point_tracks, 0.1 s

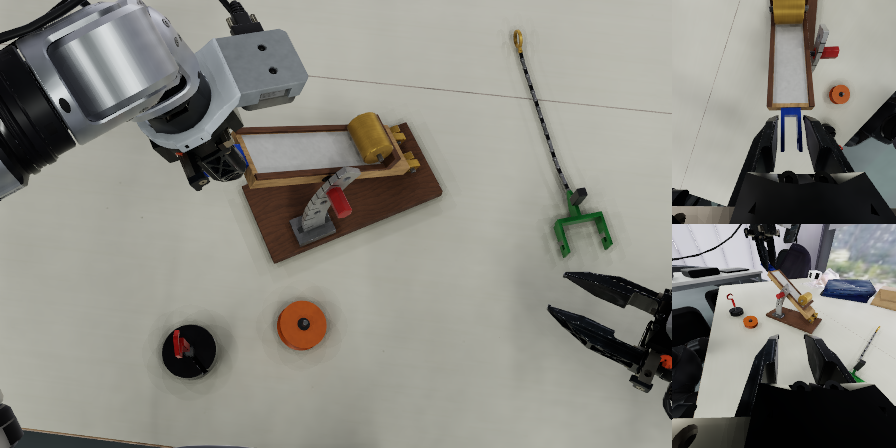R 188 58 587, -85 -40 35, 50 -81 30, 27. L -88 -55 590, 18 27 94, 41 85 -33, 26. Camera 681, 0 -35 -94
0: (724.3, 366.7, 0.546)
1: (557.7, 321.8, 0.580)
2: (581.7, 272.4, 0.594)
10: (166.9, 89.5, 0.476)
11: (237.0, 180.0, 0.582)
12: (216.5, 133.0, 0.597)

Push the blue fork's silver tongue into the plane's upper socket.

0: (646.7, 349.7, 0.550)
1: (481.6, 338.0, 0.594)
2: (504.0, 274.5, 0.612)
10: (166.9, 89.8, 0.476)
11: (239.0, 185.8, 0.581)
12: (213.9, 128.4, 0.599)
